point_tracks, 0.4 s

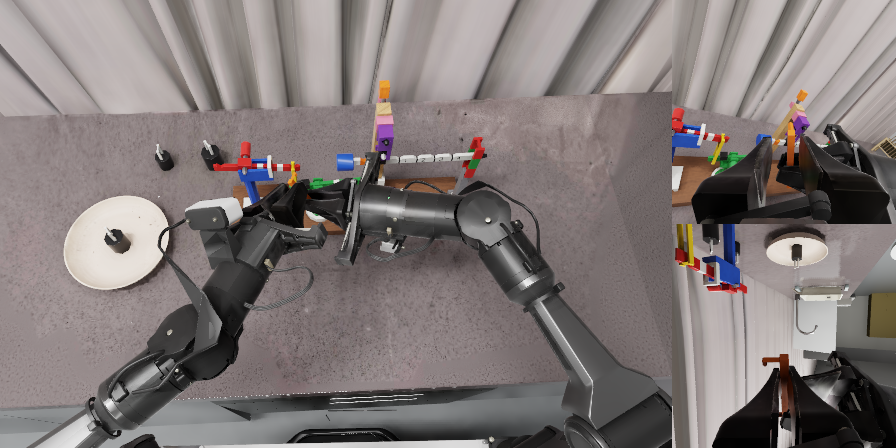R -33 -29 639, -93 -12 35, -27 87 -41, 5. L -56 -36 614, 37 -72 59, 84 0 -54, 23. Camera 852, 0 -45 -89
0: (398.7, 211.8, 0.597)
1: (314.3, 194.2, 0.645)
2: (309.0, 210.3, 0.634)
10: (248.0, 267.5, 0.544)
11: (306.4, 195.4, 0.603)
12: (279.9, 196.5, 0.626)

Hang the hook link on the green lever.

0: (398.7, 211.8, 0.597)
1: (313.8, 195.9, 0.644)
2: (309.5, 208.6, 0.635)
10: (246.9, 267.6, 0.540)
11: (306.9, 194.7, 0.597)
12: (280.1, 196.0, 0.622)
